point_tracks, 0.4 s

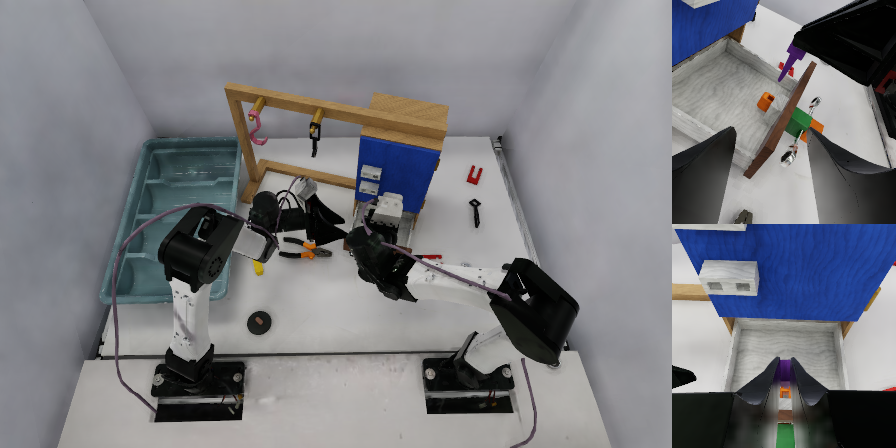R 112 -10 925, 21 -70 68, 98 18 -12, 8. L 13 6 966, 99 -12 7, 13 56 -82, 59. Camera 942, 1 -53 -85
0: (375.2, 257.9, 0.844)
1: (376.4, 219.0, 0.927)
2: (388.1, 221.1, 0.924)
10: (293.8, 231.9, 0.957)
11: (343.5, 235.4, 0.933)
12: (339.1, 217.7, 0.998)

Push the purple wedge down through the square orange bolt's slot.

0: (374.9, 255.7, 0.839)
1: (379.6, 216.3, 0.919)
2: (387.8, 218.1, 0.917)
10: (293.8, 231.9, 0.957)
11: (343.5, 235.5, 0.933)
12: (339.1, 217.6, 0.999)
